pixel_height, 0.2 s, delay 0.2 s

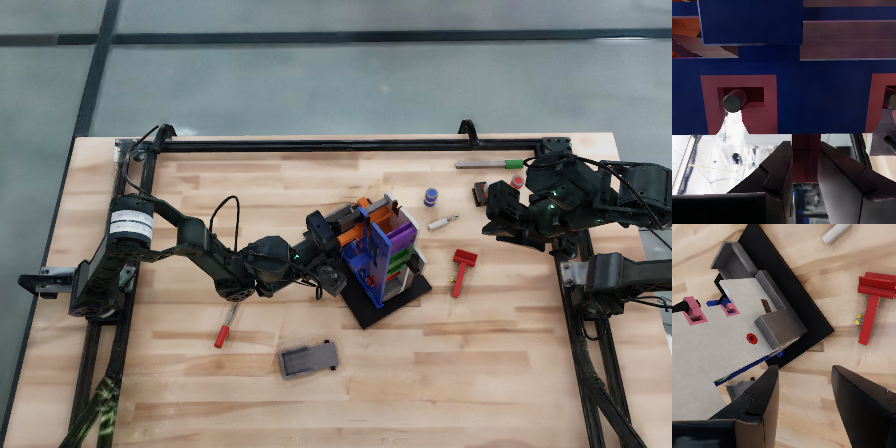R 253 821 372, -57 81 14, 80 59 -16, 28. L 29 899 422, 85 -2 52, 2 100 1, 13. Camera 1041, -1 90 43, 100 1 0

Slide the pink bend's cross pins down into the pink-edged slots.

R496233219500500500501 L359229142502499501487
